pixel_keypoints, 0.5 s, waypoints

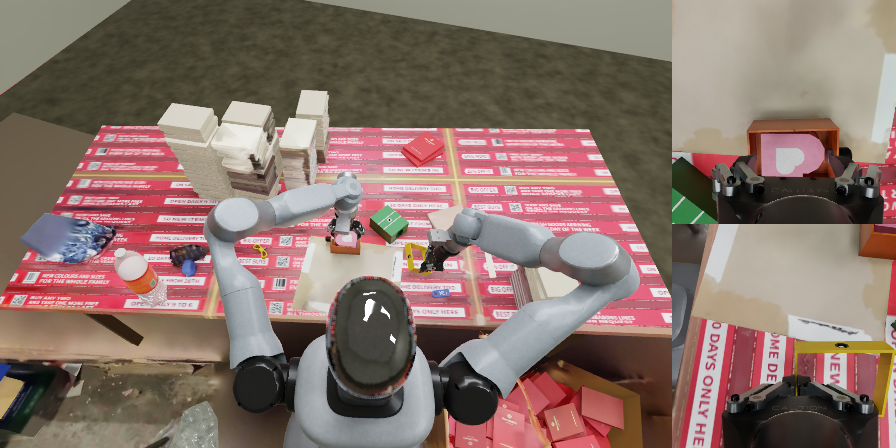R 287 160 1256, -29 52 80, -4 -85 53, 3. L 36 48 1318, 3 46 89, -99 -8 8, 80. Camera 1192, -2 -56 -83

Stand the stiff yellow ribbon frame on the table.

R572571506540586482540581478 L510497500497518500523522500
